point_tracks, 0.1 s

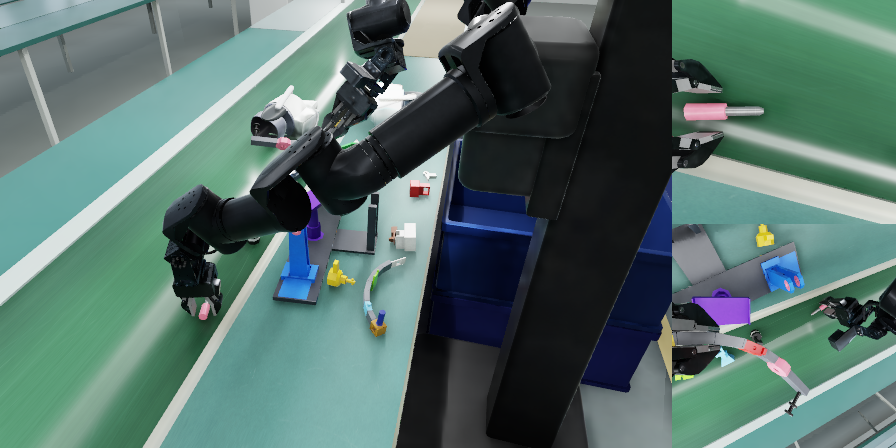R -14 -211 1148, -64 69 35, -66 -72 20, 13. L -288 183 1087, -1 71 71, 100 -2 3, 41. Camera 788, 0 -82 -57
0: (364.2, 92.0, 1.106)
1: (334.8, 137.4, 1.145)
2: (325.4, 127.6, 1.151)
10: (193.4, 273.0, 1.002)
11: (218.2, 307.6, 1.088)
12: (190.2, 308.3, 1.086)

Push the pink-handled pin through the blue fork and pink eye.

0: (364.3, 92.0, 1.106)
1: (333.0, 135.5, 1.146)
2: (327.3, 129.6, 1.150)
10: (194.0, 274.6, 1.004)
11: (218.7, 309.3, 1.089)
12: (190.5, 309.9, 1.088)
